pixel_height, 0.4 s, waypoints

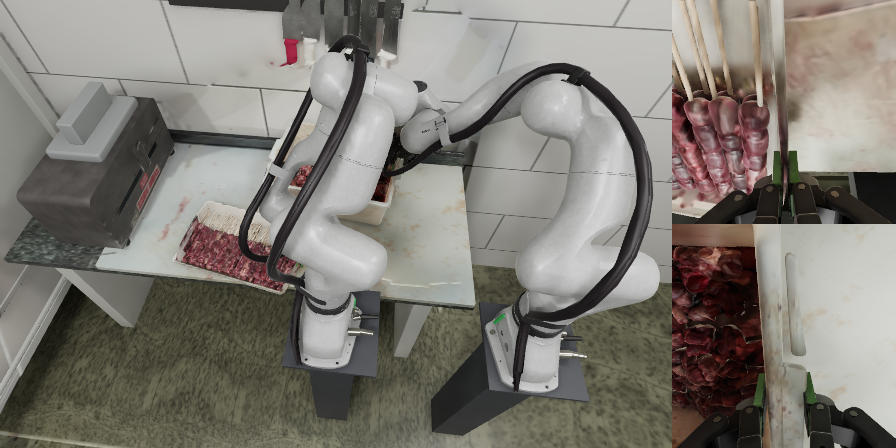R 225 1035 984, -1 100 2, 98 1 -20, 32. L -110 1140 660, -25 95 -16, 94 20 -28, 8. Camera 1189, 0 81 58, 100 -1 0

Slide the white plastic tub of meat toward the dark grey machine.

R390167148500499500468 L309265051500500500493
